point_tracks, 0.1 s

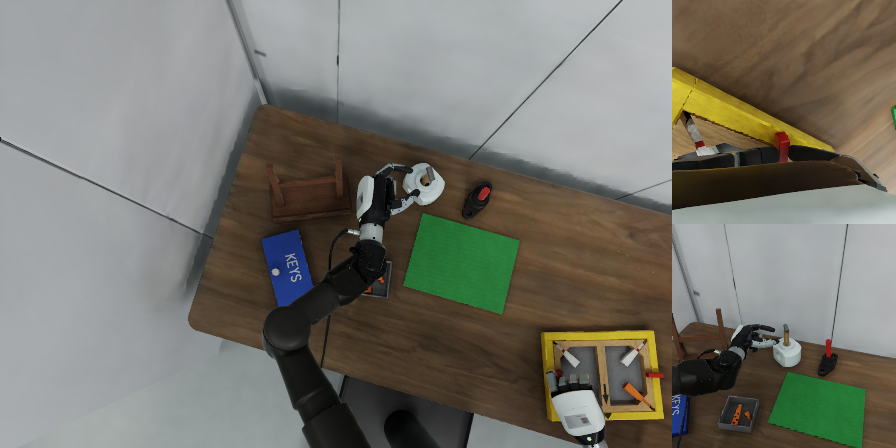R 504 348 1138, -3 -25 97, -61 -76 -22, 8, tips -52 138 167, -49 164 164, -38 120 98, -57 127 97, -78 130 93. L 172 -96 1128, 95 -31 7, -31 -95 7, 36, tips 63 123 172, 58 181 164, 42 123 105, 60 125 99, 80 126 100. Camera 1218, 0 -15 -99
0: (583.7, 408.3, 1.022)
1: (559.7, 380.4, 1.141)
2: (553.5, 371.9, 1.135)
3: (-0.052, 0.138, 0.167)
4: (-0.049, 0.164, 0.164)
5: (-0.038, 0.120, 0.098)
6: (-0.057, 0.127, 0.097)
7: (-0.078, 0.130, 0.093)
10: (361.9, 197.6, 1.119)
11: (408.0, 169.9, 1.130)
12: (416.0, 193.3, 1.126)
13: (0.063, 0.123, 0.172)
14: (0.058, 0.181, 0.164)
15: (0.042, 0.123, 0.105)
16: (0.060, 0.125, 0.099)
17: (0.080, 0.126, 0.100)

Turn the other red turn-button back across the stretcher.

0: (578.4, 410.2, 1.023)
1: (556.2, 381.7, 1.142)
2: (553.1, 374.7, 1.137)
10: (361.9, 197.6, 1.119)
11: (407.8, 169.1, 1.130)
12: (416.3, 194.2, 1.125)
